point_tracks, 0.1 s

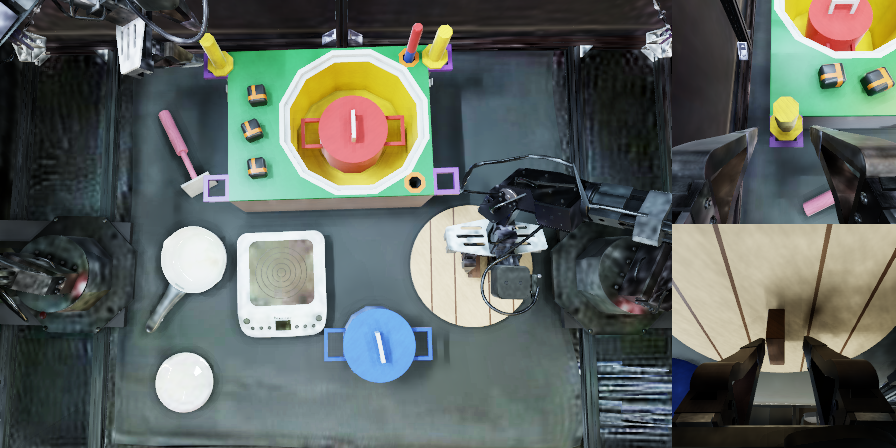R 249 70 806, 0 58 81, 100 0 0, 33. L -207 -266 688, 62 6 78, 2 100 -9, 43. Camera 851, -1 -11 -99
0: (500.2, 224.5, 0.708)
1: (464.9, 264.9, 0.806)
2: (495.6, 265.0, 0.806)
10: (114.4, 9.3, 0.594)
11: (195.2, 63.9, 0.685)
12: (195.4, 22.9, 0.691)

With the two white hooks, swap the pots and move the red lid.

0: (510.9, 220.0, 0.665)
1: (471.9, 263.5, 0.763)
2: (505.7, 263.8, 0.762)
10: (134.6, 18.7, 0.616)
11: (210.5, 71.0, 0.707)
12: (210.3, 30.4, 0.713)
